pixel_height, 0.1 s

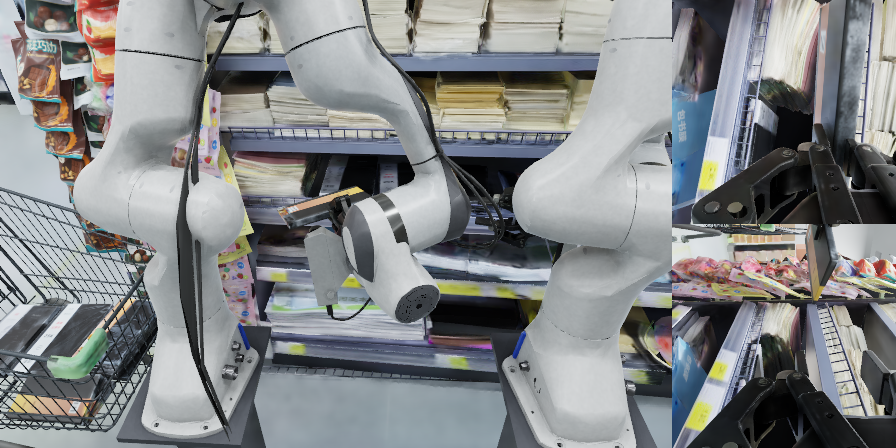R 268 556 785, -95 1 32, 0 -100 2, 44. L -33 532 768, -36 17 92, -10 -98 15, 13. Camera 700, -3 59 81, 100 5 0

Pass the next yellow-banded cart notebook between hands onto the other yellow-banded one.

R480215136496490503501 L340211168503513504487
